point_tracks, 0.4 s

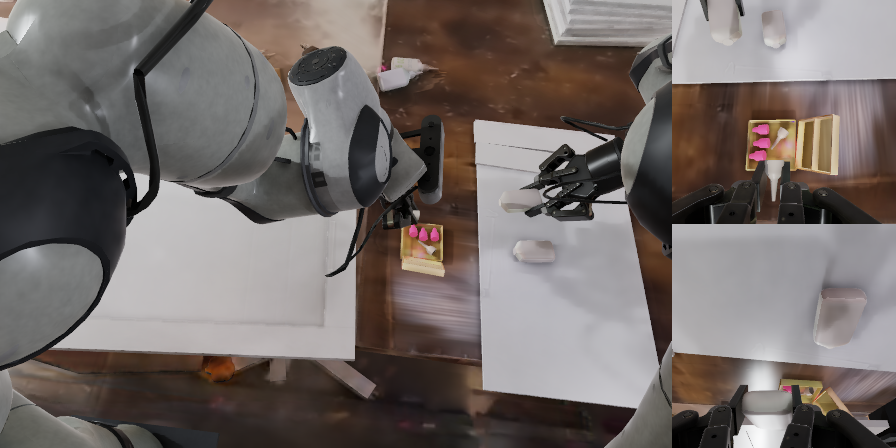R 340 -40 913, -68 36 64, 4 88 -47, 40. L 120 -16 847, 40 46 79, -13 88 -45, 16. Camera 865, 4 -47 -88
0: (599.2, 171.6, 0.836)
1: (527.0, 186.5, 0.927)
2: (534.2, 216.0, 0.899)
10: (385.9, 174.7, 0.752)
11: (409.2, 224.1, 0.839)
12: (410.6, 204.9, 0.855)

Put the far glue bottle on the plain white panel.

0: (614.7, 172.3, 0.881)
1: (545.8, 194.4, 0.961)
2: (548.2, 203.9, 0.952)
10: (401.3, 173.0, 0.785)
11: (415.1, 223.9, 0.872)
12: (419.6, 214.2, 0.880)
